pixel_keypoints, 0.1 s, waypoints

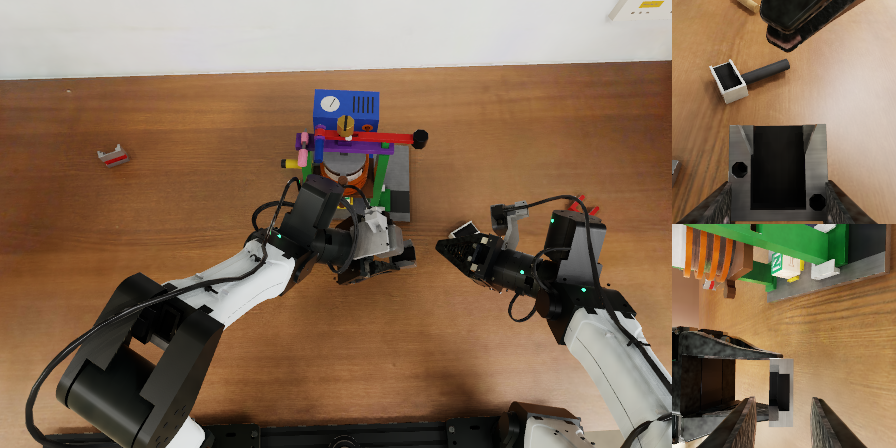R 177 40 690, -74 -25 62, 54 32 78, 27. L 92 54 725, 85 16 50, 5 92 -39, 44. Camera 787, 1 -37 -93

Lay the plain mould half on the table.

R698572473615529473623538470 L469536485524567520525549494
